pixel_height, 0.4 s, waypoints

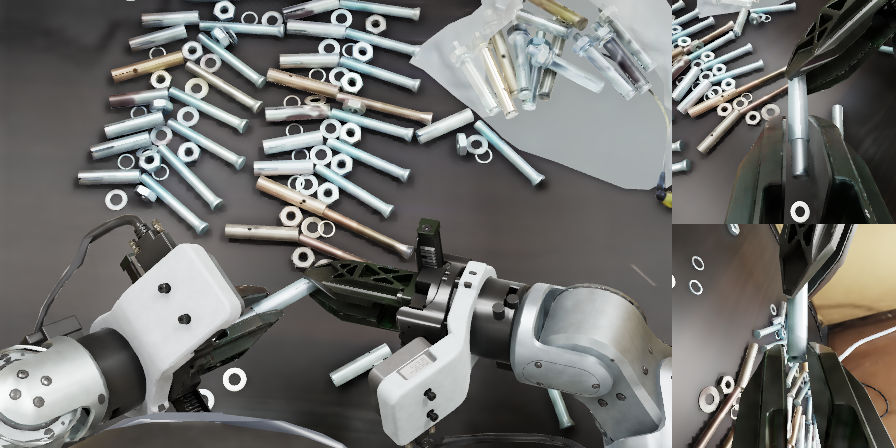R -8 659 174, -91 30 28, -13 -86 49, 11. L -47 651 155, 71 54 45, 54 0 -84, 10. Camera 759, 0 95 31, 100 0 0

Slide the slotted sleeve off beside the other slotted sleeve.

R345275092496506496497 L252316103498500502490
